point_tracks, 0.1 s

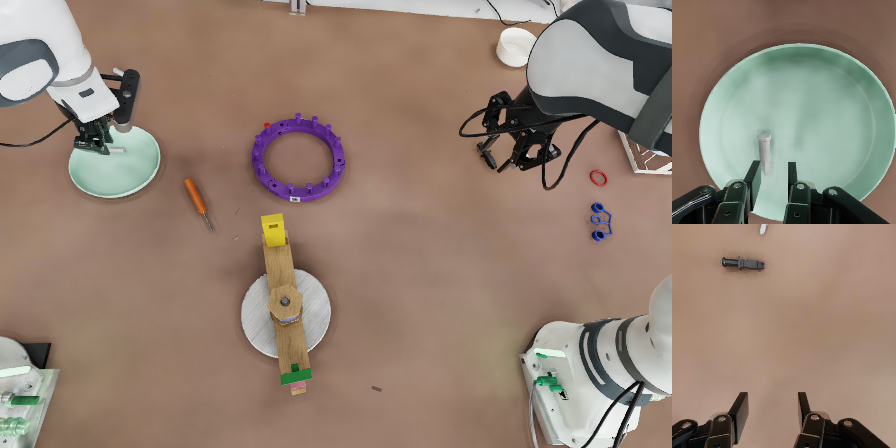R 287 -122 626, -10 38 92, 51 81 -28, 47. L -492 -169 736, -27 39 88, 5 92 -40, 27. Camera 706, 10 -39 -92
0: (537.5, 111.1, 0.516)
1: (483.5, 142.7, 0.635)
2: (507.1, 170.8, 0.616)
10: (83.3, 105.1, 0.630)
11: (101.9, 153.6, 0.727)
12: (106.7, 135.3, 0.745)

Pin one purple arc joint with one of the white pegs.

0: (537.3, 111.1, 0.516)
1: (483.5, 142.8, 0.635)
2: (506.9, 170.7, 0.616)
10: (89.1, 108.7, 0.651)
11: (107.0, 155.0, 0.749)
12: (111.3, 137.1, 0.766)
